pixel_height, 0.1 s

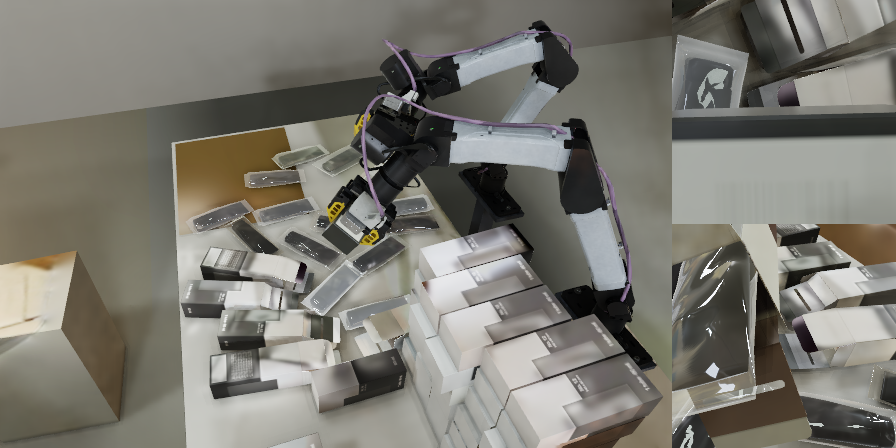R 98 620 924, -49 34 -80, -87 -21 45, 94. L 23 659 706, -59 80 -12, -78 -52 36, 63. Camera 859, 0 68 74, 100 0 0

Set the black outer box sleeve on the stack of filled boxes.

R368155224490495506501 L348228199500500500498
